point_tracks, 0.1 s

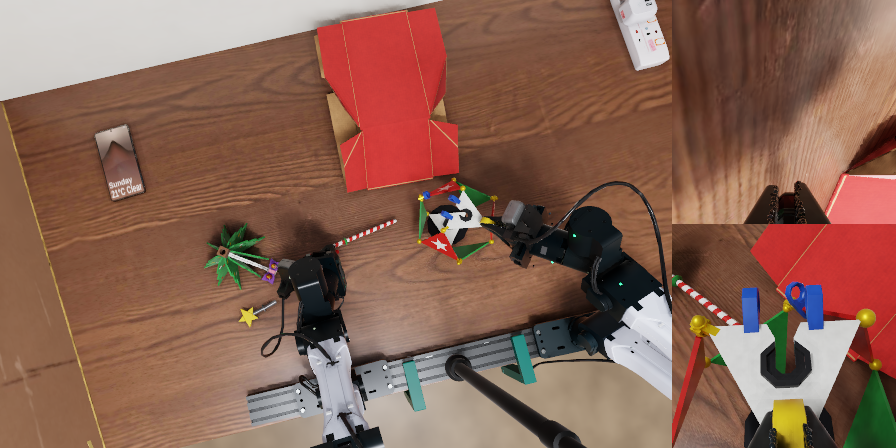R 281 -2 882, -77 -31 55, 44 -89 12, 10. L -13 57 999, 12 -58 81, -25 -80 -54, 8. Camera 1043, 0 -13 -99
0: (554.8, 245.0, 0.816)
1: (484.9, 230.3, 0.880)
2: (491.5, 215.9, 0.883)
10: (321.7, 290.6, 0.902)
11: (328.0, 245.9, 0.992)
12: (331.5, 256.2, 1.007)

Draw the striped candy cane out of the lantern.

0: (554.8, 245.0, 0.815)
1: (486.0, 227.9, 0.880)
2: (490.4, 218.3, 0.883)
10: (323.0, 290.5, 0.916)
11: (332.1, 248.7, 1.008)
12: (334.7, 256.0, 1.019)
